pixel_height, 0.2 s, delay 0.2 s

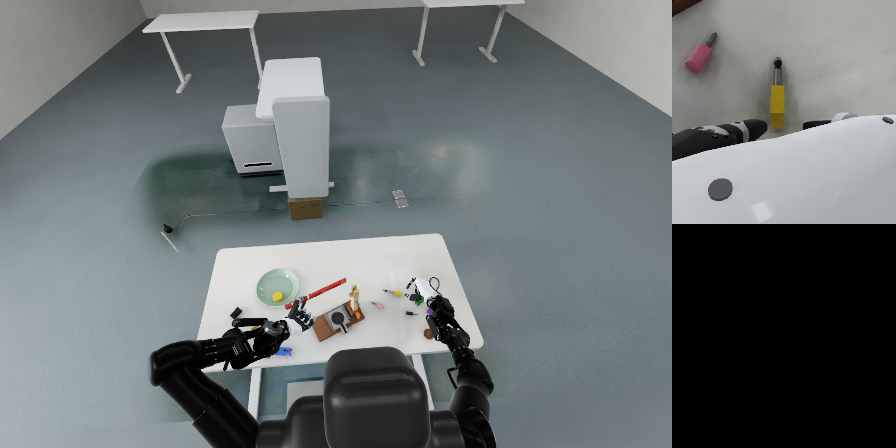R 290 1189 610, -72 63 30, 35 -4 94, 26, tips -26 117 185, -32 168 206, -38 125 157, -59 130 148, -79 136 140. L -134 959 464, 31 -1 95, 0 100 1, 19, tips 10 118 196, 12 172 203, 23 127 151, 45 133 146, 66 138 140. Camera 1238, -2 76 65, 100 2 0

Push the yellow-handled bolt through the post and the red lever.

R404293039495501500504t500500500i500499500l500500500 L304300280500500500481t500500500i500500500
